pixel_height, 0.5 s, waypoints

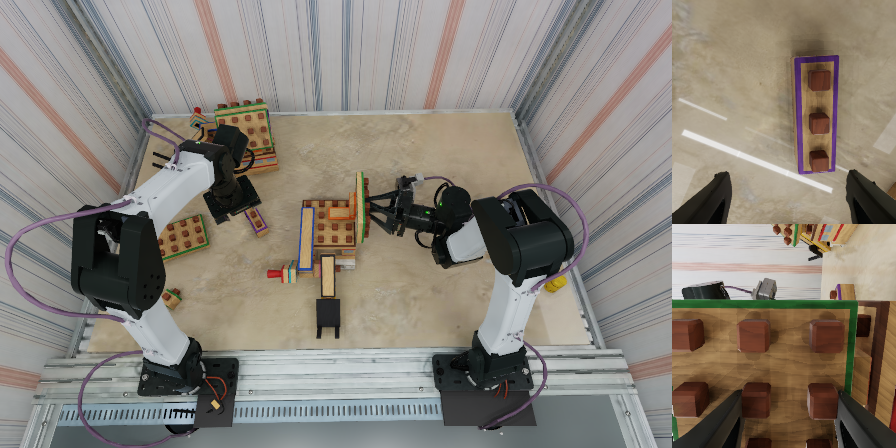R 69 716 450, -97 1 26, 1 100 2, 45. L -233 751 461, -1 99 16, 87 -7 48, 60. Camera 845, -1 87 49, 100 1 0

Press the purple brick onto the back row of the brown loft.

R369209124498499499455 L248207088508494512499
